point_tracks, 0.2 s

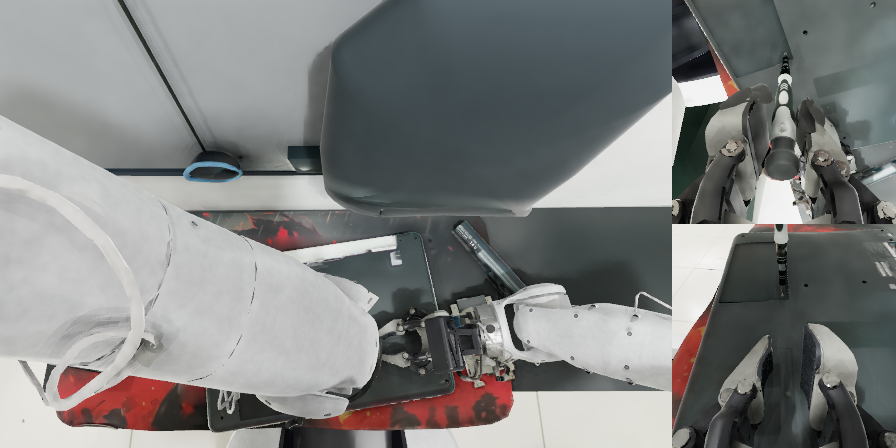R 62 183 686, -98 17 11, -13 -94 32, 20. L -32 171 597, -6 31 95, 17 -93 32, 16. Camera 760, -1 -33 -94
0: (458.2, 335.2, 0.672)
1: (379.4, 360.4, 0.679)
2: (375.2, 332.9, 0.692)
10: (312.5, 350.3, 0.483)
11: (313.7, 341.0, 0.603)
12: (308.6, 369.1, 0.591)

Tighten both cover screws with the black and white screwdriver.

0: (458.1, 336.5, 0.673)
1: (379.7, 362.3, 0.682)
2: (375.4, 334.3, 0.695)
10: (312.3, 350.6, 0.484)
11: (312.7, 347.2, 0.601)
12: (309.3, 362.8, 0.594)
